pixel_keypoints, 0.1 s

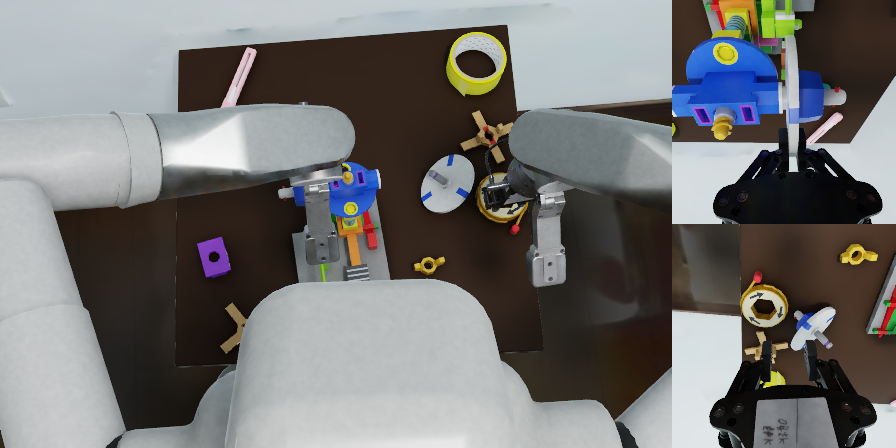R 238 -32 1155, 1 20 98, -98 18 -3, 29. L -38 -79 1166, -4 4 100, -99 14 -5, 6. Camera 1291, 0 -28 -96

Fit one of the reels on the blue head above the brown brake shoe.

R690433500690461500652471500 L476399500468415500482412500
